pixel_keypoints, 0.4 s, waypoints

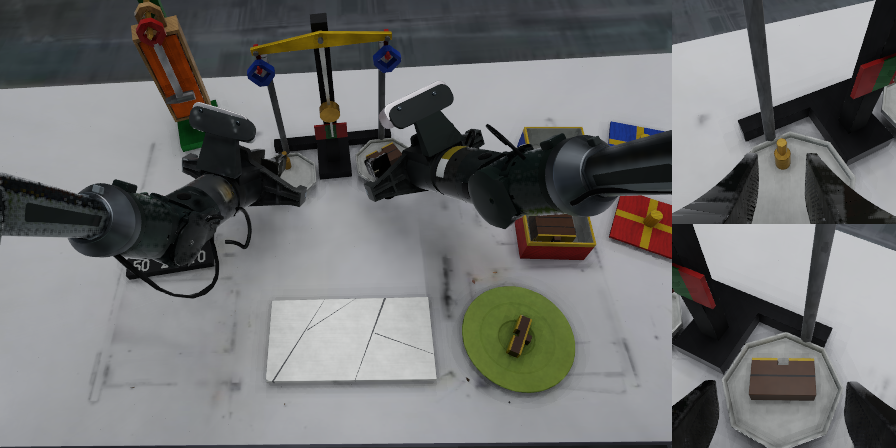R 85 -92 647, -36 -25 90, 86 -46 21, 71. L -90 -86 645, 35 -41 84, 93 28 -25, 25. Camera 569, -7 -52 -85

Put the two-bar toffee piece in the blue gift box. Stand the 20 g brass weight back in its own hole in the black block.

R591397548521415546577372546 L403450577463402555431390557
